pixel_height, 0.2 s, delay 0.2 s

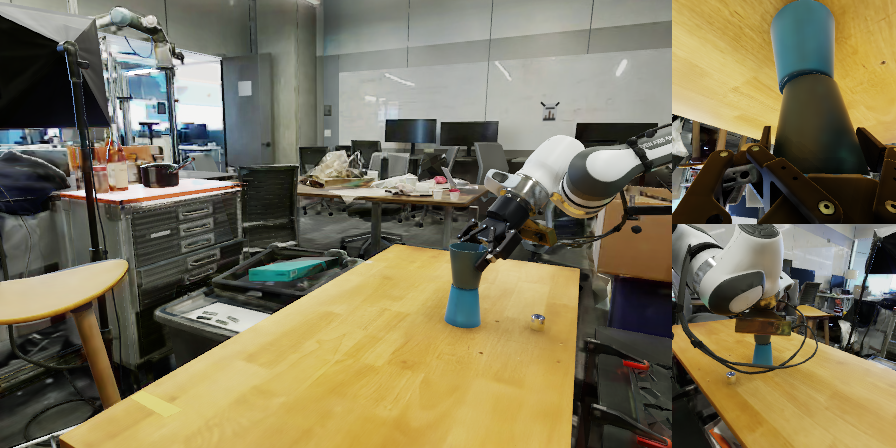R 275 267 867, -66 71 -24, 33 -1 -95, 80. Camera 400, 0 21 98, 100 0 0

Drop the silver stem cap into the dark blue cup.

R466263132500500499508
